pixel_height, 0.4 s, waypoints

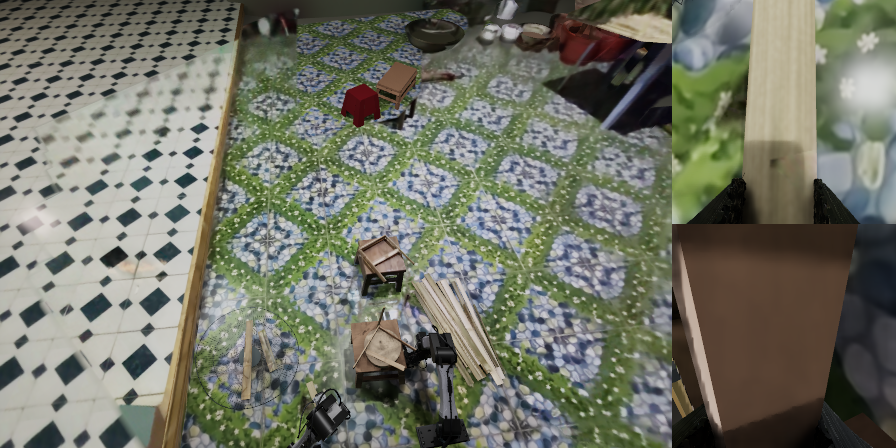R 326 1792 386, -75 63 -22, 64 77 0, 35. L -77 1729 178, -29 86 43, 91 11 40, 33. Camera 1897, 0 81 59, 100 0 0

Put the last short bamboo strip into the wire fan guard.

R396365106500502511465 L312400172504500496467
